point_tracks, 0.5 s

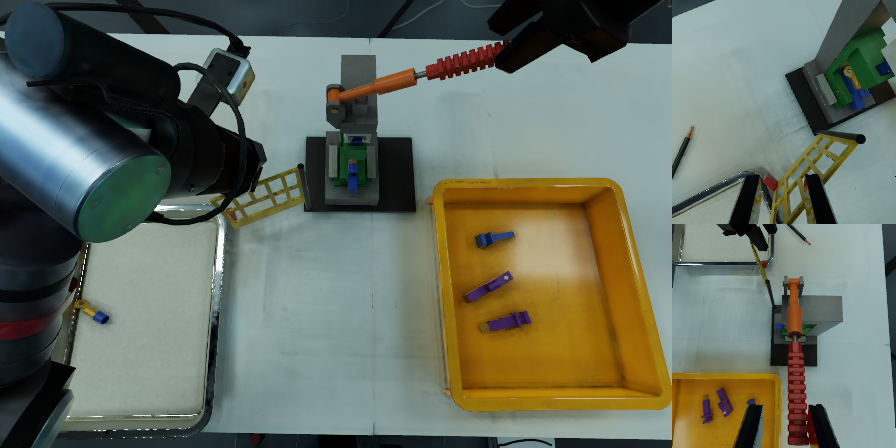R 153 -164 325, -47 26 85, -1 -96 29, 31. L -125 -83 451, 18 -13 97, 91 40 -11, 31. Camera 612, 1 -29 -96
0: (680.0, -98.0, 0.224)
1: (513.9, 62.0, 0.318)
2: (505.2, 15.0, 0.333)
10: (174.5, 150.5, 0.334)
11: (252.4, 164.5, 0.448)
12: (215.9, 148.7, 0.454)

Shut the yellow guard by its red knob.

0: (706.7, -122.5, 0.217)
1: (533.5, 50.9, 0.314)
2: (524.8, 3.1, 0.329)
10: (174.3, 150.7, 0.334)
11: (252.5, 164.8, 0.448)
12: (215.5, 148.7, 0.454)
